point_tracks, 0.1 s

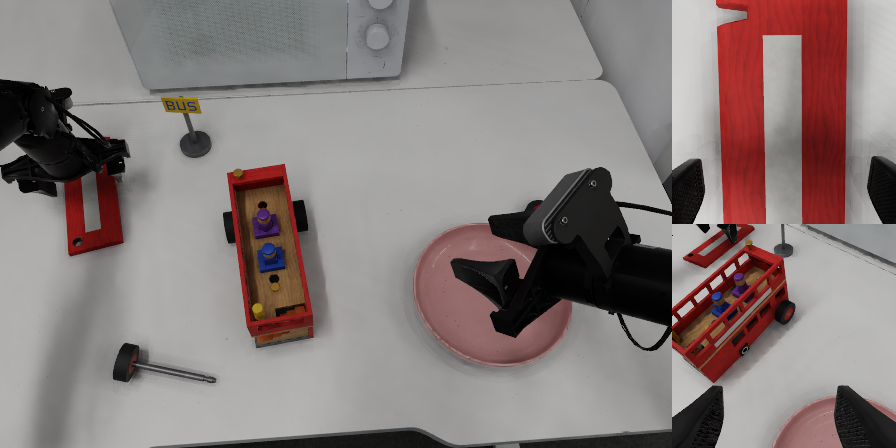R 145 23 536, -64 -15 76, 66 -60 44, 61. L -376 -65 822, -8 31 95, 96 -24 17, 89. Camera 693, 0 -53 -85
0: (608.5, 273.8, 0.445)
1: (460.6, 274.0, 0.518)
2: (505.8, 222.7, 0.554)
10: (52.6, 144.2, 0.709)
11: (122.0, 172.3, 0.831)
12: (46.9, 188.7, 0.813)

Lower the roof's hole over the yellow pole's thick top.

0: (608.5, 273.7, 0.445)
1: (460.8, 273.8, 0.518)
2: (505.7, 222.7, 0.554)
10: (55.4, 149.9, 0.717)
11: (124.1, 176.3, 0.840)
12: (48.9, 192.9, 0.821)
